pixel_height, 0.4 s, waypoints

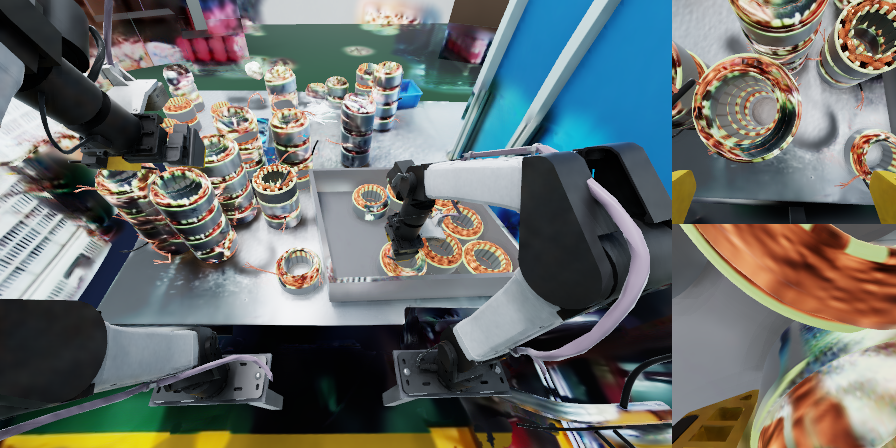R 159 516 346, -3 100 5, 18 6 -98, 28. L -284 247 336, -1 89 47, 100 -1 4, 94. Camera 567, 1 77 64, 100 -1 0

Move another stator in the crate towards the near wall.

R399259025491498496472 L164162320500500500501
